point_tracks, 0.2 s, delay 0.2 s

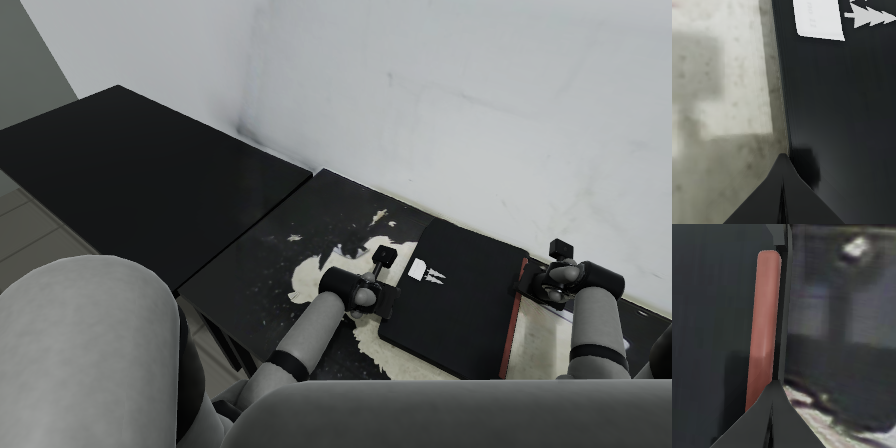R 451 150 800, 1 17 99, 88 47 -9, 0. L 119 176 775, 50 28 82, 79 23 -56, 0. Base. Camera 708, -1 -68 -73
0: (554.6, 286.9, 0.682)
1: (519.1, 284.0, 0.801)
2: (526.8, 288.0, 0.799)
10: (365.1, 293.8, 0.676)
11: (391.0, 300.9, 0.769)
12: (383.4, 297.9, 0.780)
base: (0.000, 0.000, 0.000)

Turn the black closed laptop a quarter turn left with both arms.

0: (549.9, 284.6, 0.687)
1: (513.0, 282.1, 0.806)
2: (520.6, 285.7, 0.805)
10: (367.2, 302.2, 0.665)
11: (393.6, 309.0, 0.756)
12: (385.8, 306.2, 0.768)
base: (0.000, 0.000, 0.001)
